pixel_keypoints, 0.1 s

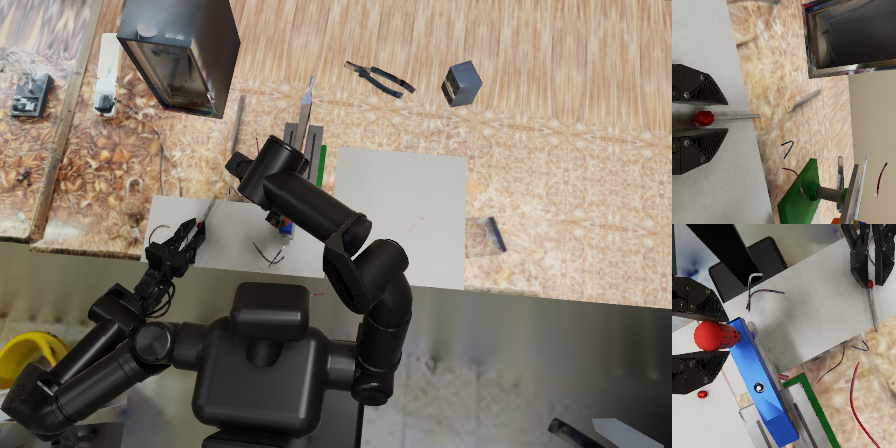R -126 -19 1278, -3 27 96, 55 -80 24, 30. L -390 4 1474, 36 -71 61, 92 38 -10, 24. Camera 1445, 0 -28 -96

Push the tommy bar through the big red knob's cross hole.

R445466500446493503452483497 L340549501372507501355497502
